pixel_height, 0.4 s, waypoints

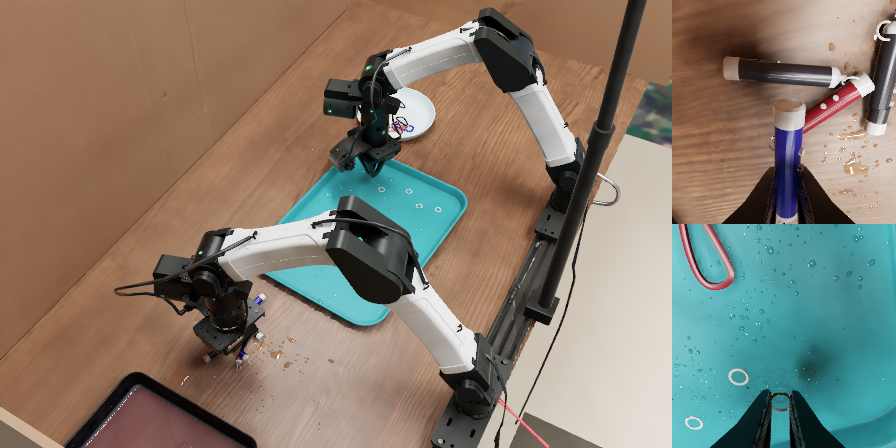R 79 1081 1088, 2 100 -1, -59 2 81, 12. L -169 1064 645, 2 100 -1, 67 -1 75, 12. Camera 1120, 0 76 66, 100 0 0

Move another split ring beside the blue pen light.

R348175063503498506495 L228334096502483509493
